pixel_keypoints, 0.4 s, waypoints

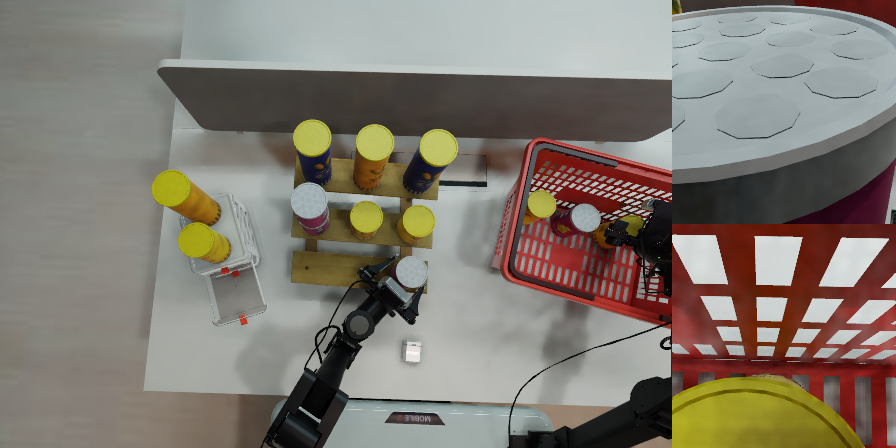R 706 17 997, 16 -34 93, 96 28 -6, 67. L 168 115 961, 70 -67 24, 71 69 -14, 87. Camera 1079, -1 -19 -98

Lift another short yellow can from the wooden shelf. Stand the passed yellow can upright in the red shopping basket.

R816540502777507501799516503 L536628500587595501556551500
